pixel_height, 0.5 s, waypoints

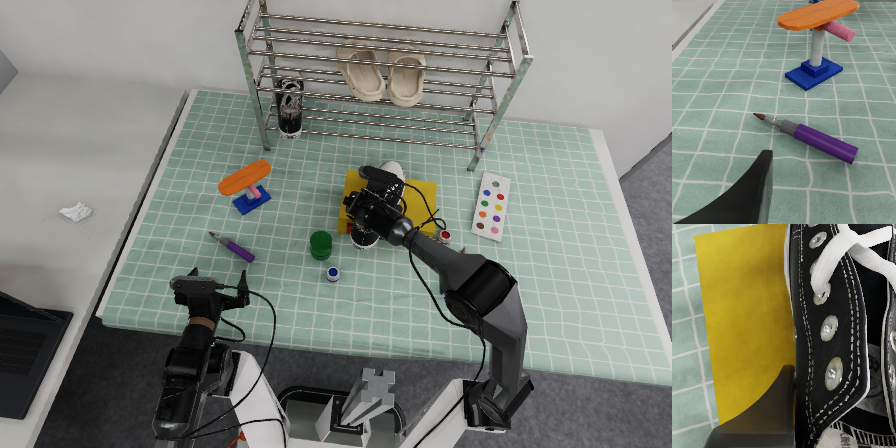R 119 788 500, 21 83 51, 93 -2 -36, 76. L -239 783 319, 2 39 92, 100 4 -3, 100. Camera 910, 2 87 50, 100 -3 0

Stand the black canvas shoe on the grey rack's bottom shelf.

R374208122502499502459
